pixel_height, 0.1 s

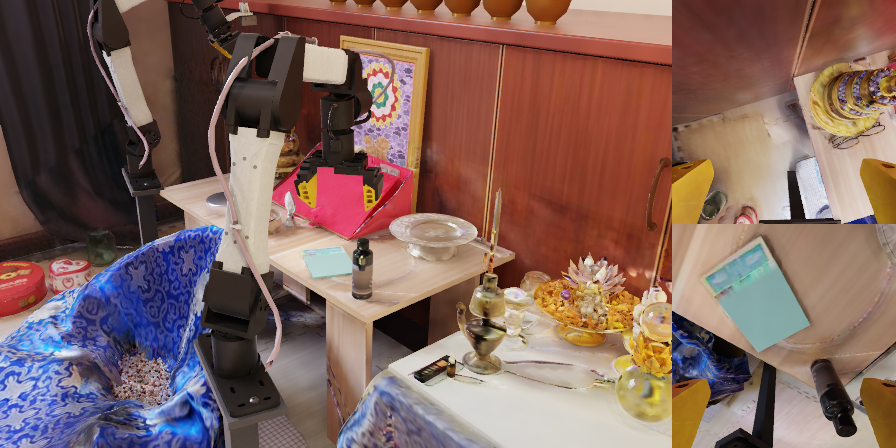R 7 422 1101, 3 100 1, 97 -3 -26, 94. L -272 260 1772, 42 89 15, 39 -3 -92, 94. Camera 560, 0 39 92, 100 0 0

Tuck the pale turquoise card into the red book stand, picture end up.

R330211098492469501500
